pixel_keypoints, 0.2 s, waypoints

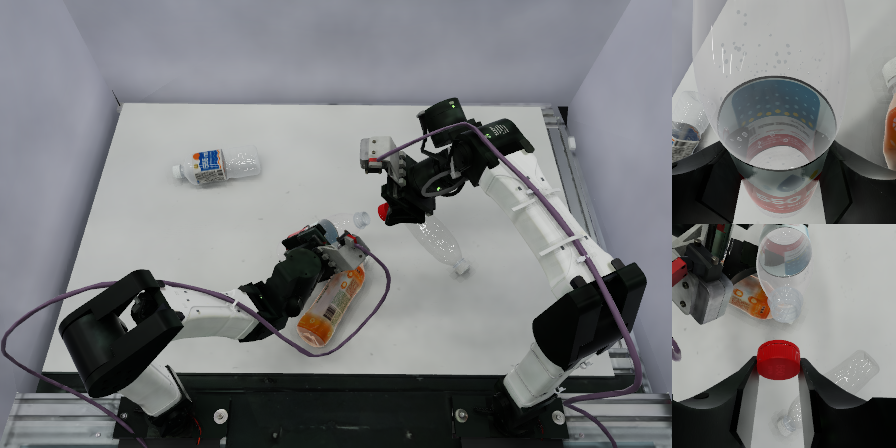R 94 -23 848, -69 32 64, 7 -86 51, 30. L -39 31 973, 37 -60 71, 61 73 30, 52. Camera 958, 0 -51 -86

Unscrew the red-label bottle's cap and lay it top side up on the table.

R633454505579502524579488506 L456568518490519507480502522
